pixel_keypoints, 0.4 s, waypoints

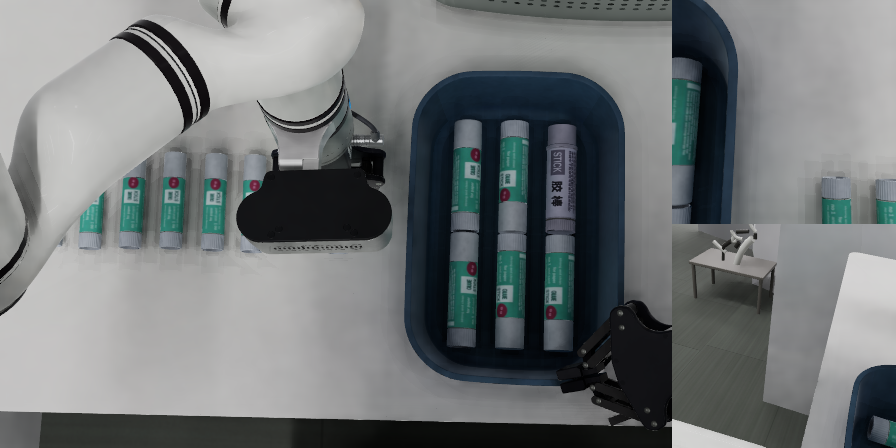R 176 113 818, -74 26 62, -28 -96 6, 3. L 0 -27 911, 11 29 95, -99 -1 12, 29. Camera 903, -12 -18 -98

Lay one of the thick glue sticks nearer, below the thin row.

R876684500740745500733710500 L494356407479444420548444418
